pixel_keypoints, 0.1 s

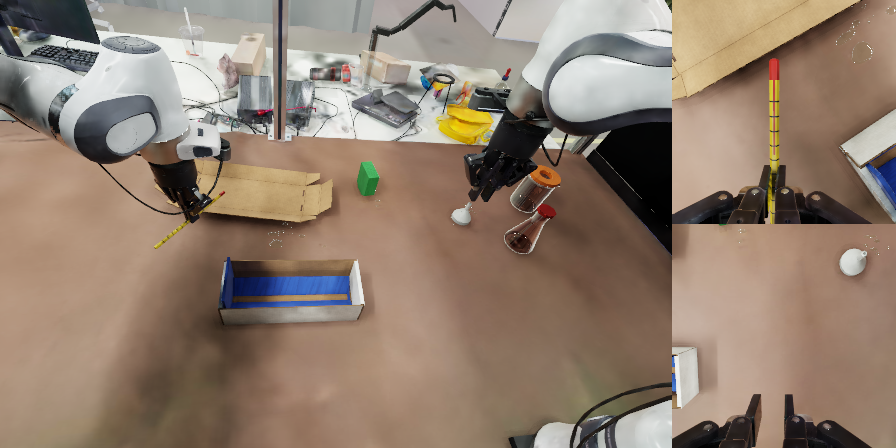R 281 -59 643, -13 64 76, 99 0 16, 22. L -310 -20 710, -11 63 77, 86 45 -25, 7. Camera 717, 13 -63 -76

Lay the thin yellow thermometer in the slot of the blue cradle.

R676379500633454499654455501 L361433481374500482369491483
